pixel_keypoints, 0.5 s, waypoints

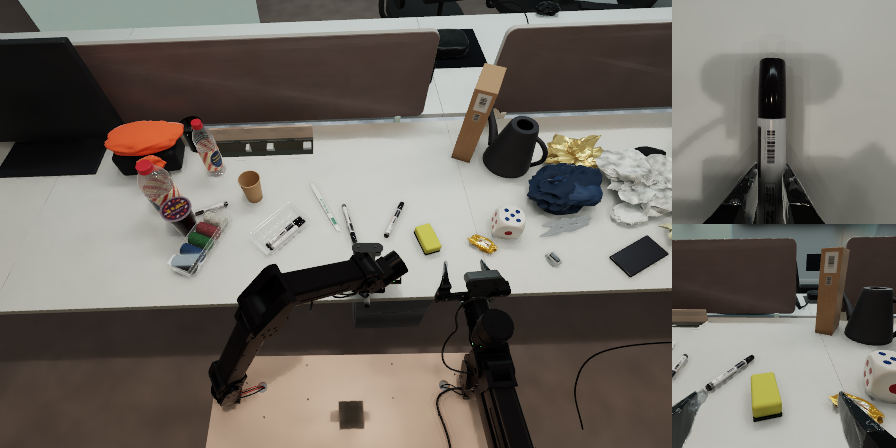R 312 103 886, -7 -84 54, 100 -8 2, 88. L 88 165 1029, 3 16 99, 100 1 -3, 16. Camera 969, -2 -54 -84

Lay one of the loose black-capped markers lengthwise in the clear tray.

L513558460518563464510561464
